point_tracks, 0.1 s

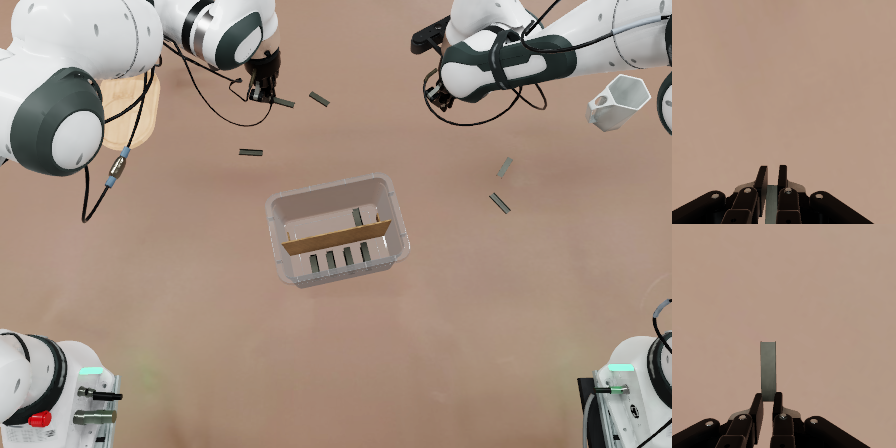R 241 -263 1192, 1 36 93, 83 -51 19, 13. L -147 -284 1206, 1 36 93, 28 -90 34, 13. Camera 1037, -1 -36 -93
0: (456.9, 69.8, 1.081)
1: (439.8, 107.6, 1.189)
2: (451.9, 100.5, 1.196)
10: (262.4, 61.9, 1.094)
11: (272.2, 90.1, 1.212)
12: (267.5, 102.4, 1.200)

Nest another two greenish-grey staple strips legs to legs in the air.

0: (458.9, 65.7, 1.063)
1: (443.2, 102.6, 1.173)
2: (450.6, 98.4, 1.177)
10: (259.0, 56.5, 1.081)
11: (270.5, 88.7, 1.195)
12: (267.4, 96.1, 1.188)
